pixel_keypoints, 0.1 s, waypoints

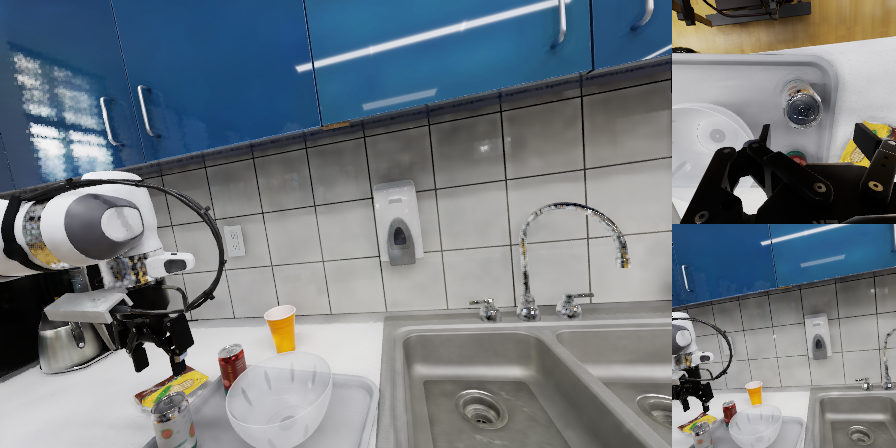R -309 261 469, 14 98 12, -95 9 31, 88. Camera 430, -14 -98 -11

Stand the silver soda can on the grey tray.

R311628499348728495303722492
